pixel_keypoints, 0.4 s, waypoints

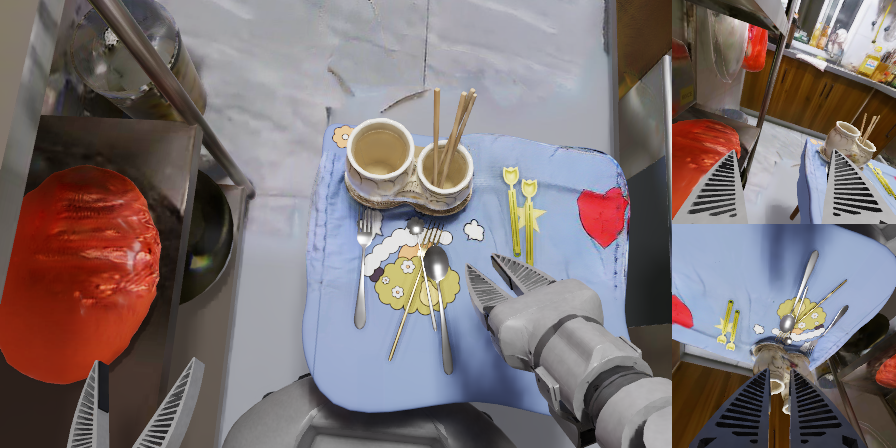R 177 54 660, -18 -34 92, -94 35 -5, 25. L -211 163 623, 12 -81 57, 93 -11 -35, 119. Camera 857, -7 -22 -97

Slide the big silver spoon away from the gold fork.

R631722647632683632596690639
